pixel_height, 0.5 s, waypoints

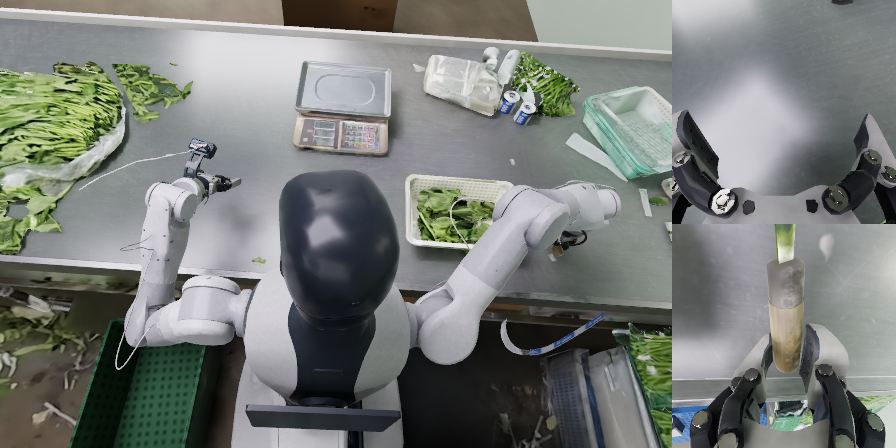R 695 1054 489, 16 99 5, 97 -17 16, 25. L -323 959 665, 25 59 76, 95 0 -31, 126. Camera 1117, 2 89 46, 100 -2 0

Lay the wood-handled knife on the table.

R551247039499504501494
